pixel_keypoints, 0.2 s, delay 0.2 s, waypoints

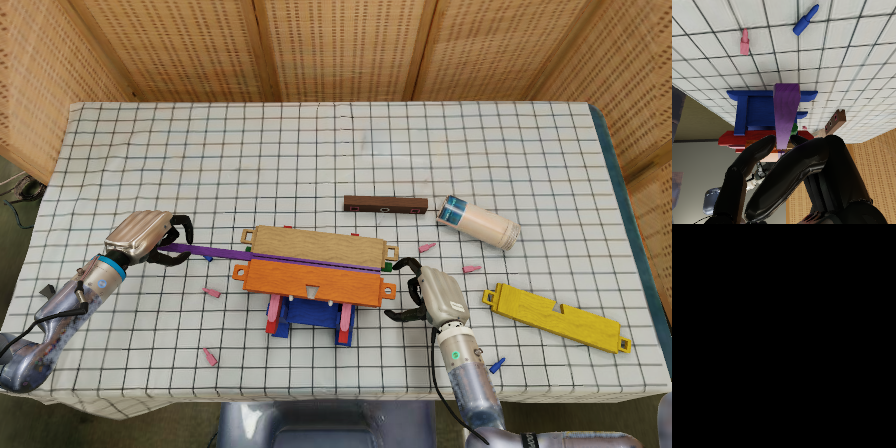R 108 127 737, -89 -1 46, 22 -89 40, 79, tips -28 86 126, -38 150 137, -40 85 90, -52 87 72, -66 87 59. L -275 45 742, 74 31 60, 10 -93 36, 15, tips 14 98 106, 39 113 134, 33 85 81, 45 87 64, 61 89 53. Camera 850, -1 -38 -93

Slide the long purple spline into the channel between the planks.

R623611501553643498561563502t500501499i500499500 L283504489356508499347562480t502498504i501507503r500500500
